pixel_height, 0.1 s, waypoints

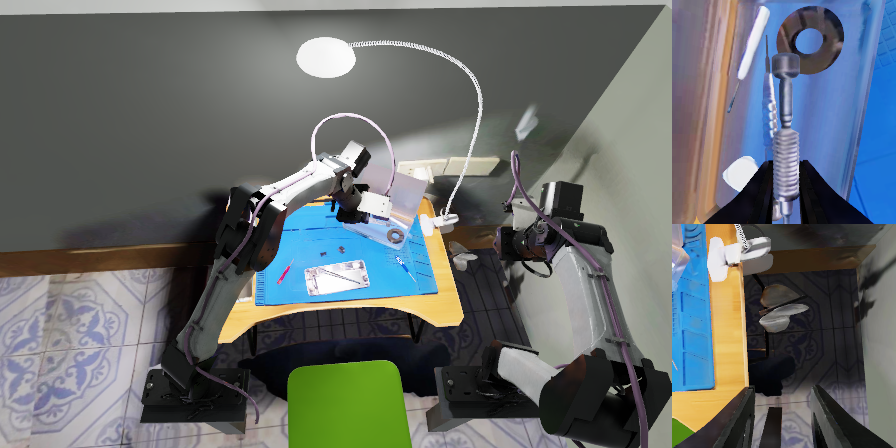R 386 715 438, -2 87 49, 100 1 3, 31. L 102 841 592, 46 88 8, -26 22 -94, 14. Camera 891, 2 83 56, 100 -3 0

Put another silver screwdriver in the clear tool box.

R505245176501499499500 L363221033500500500495
